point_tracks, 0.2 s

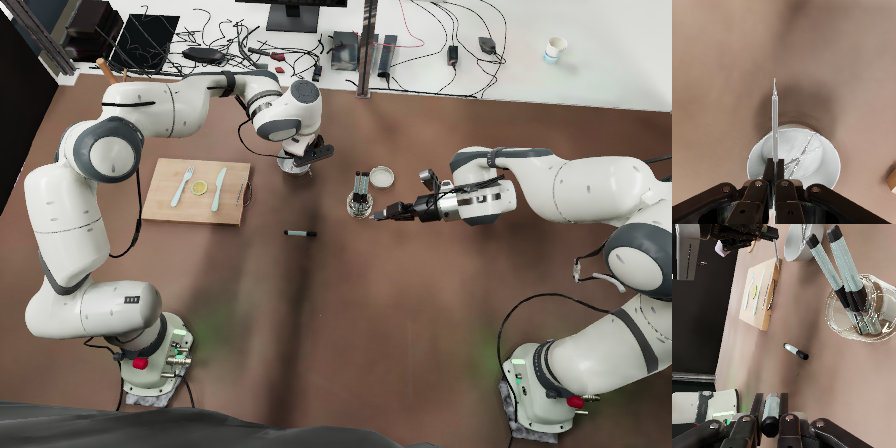R 126 -24 1120, -89 14 43, 45 19 87, 15. L -104 -219 1263, -8 28 96, -92 34 -18, 3. Camera 1168, 1 -43 -90
0: (421.8, 209.3, 1.069)
1: (378.1, 214.3, 1.104)
2: (382.4, 216.9, 1.135)
10: (303.7, 137.7, 1.149)
11: (300.2, 157.1, 1.261)
12: (307.0, 154.8, 1.265)

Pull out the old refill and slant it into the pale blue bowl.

0: (421.7, 209.2, 1.069)
1: (379.0, 214.9, 1.111)
2: (381.5, 216.4, 1.129)
10: (299.1, 132.2, 1.160)
11: (296.7, 148.7, 1.276)
12: (302.7, 147.4, 1.278)
